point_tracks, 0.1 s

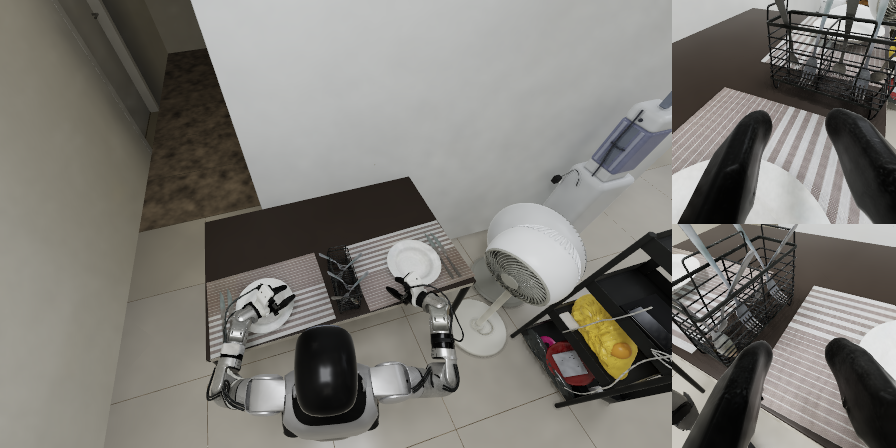R 193 202 993, -65 -27 71, 71 -55 44, 33. L -162 232 1006, 73 -36 58, 67 57 -48, 32. Camera 1061, -3 -62 -79
0: (424.4, 300.4, 0.907)
1: (388.5, 289.4, 0.981)
2: (398.4, 279.3, 1.004)
10: (257.0, 311.0, 0.936)
11: (292.8, 297.5, 0.994)
12: (283.8, 287.0, 1.019)

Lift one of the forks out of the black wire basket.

0: (421.6, 295.5, 0.902)
1: (385.1, 285.8, 0.971)
2: (393.1, 277.9, 0.996)
10: (256.8, 310.8, 0.936)
11: (292.7, 297.3, 0.993)
12: (283.6, 286.8, 1.018)
